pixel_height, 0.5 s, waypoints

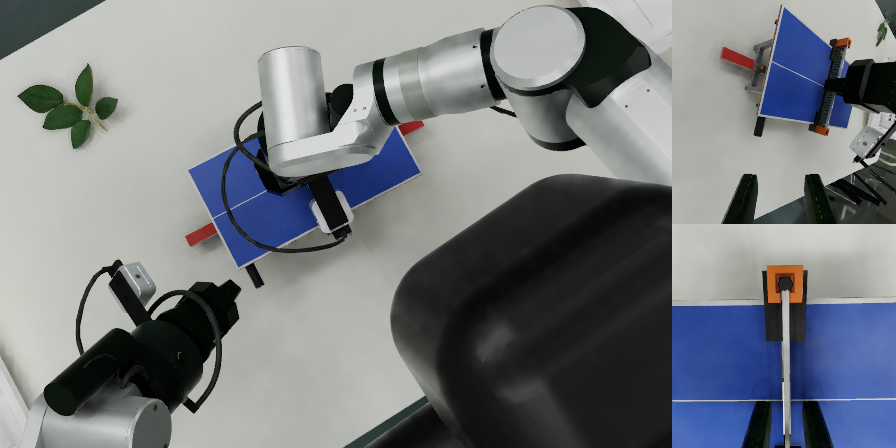R -43 1058 244, -1 100 0, -88 0 -47, 20. L -134 975 59, 36 77 53, 55 -63 55, 33. Camera 1167, 0 99 16, 100 0 0

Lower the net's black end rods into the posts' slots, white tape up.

R302164120500500500540 L220305191500500500501
